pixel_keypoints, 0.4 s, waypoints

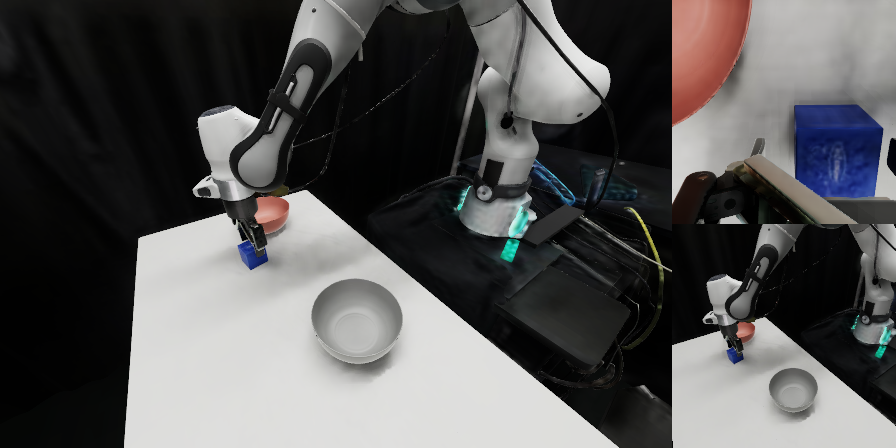R -227 64 683, 3 81 58, 67 42 -61, 84. Camera 472, -3 -83 -56

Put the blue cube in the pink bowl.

R407484506412531489424549515
